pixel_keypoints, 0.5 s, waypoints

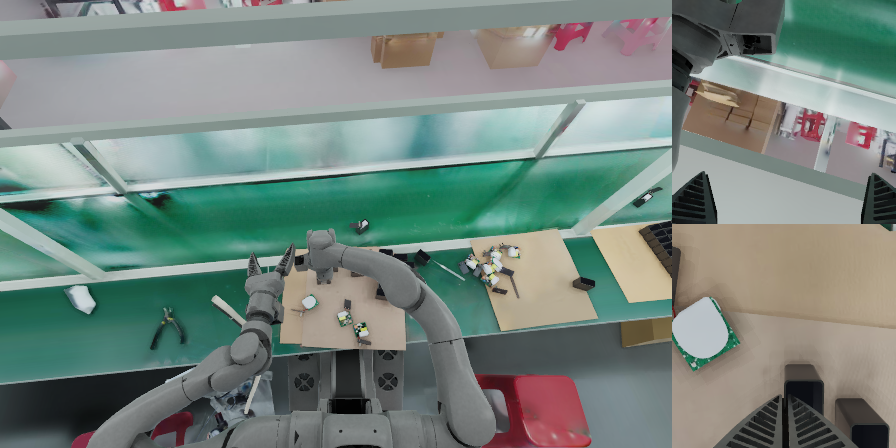R -47 217 1335, 0 50 87, -7 -87 50, 1. L -190 83 1046, 0 -65 76, -95 23 20, 119. Camera 1324, 0 -49 -87

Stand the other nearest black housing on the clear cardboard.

R488563491489587490489574495
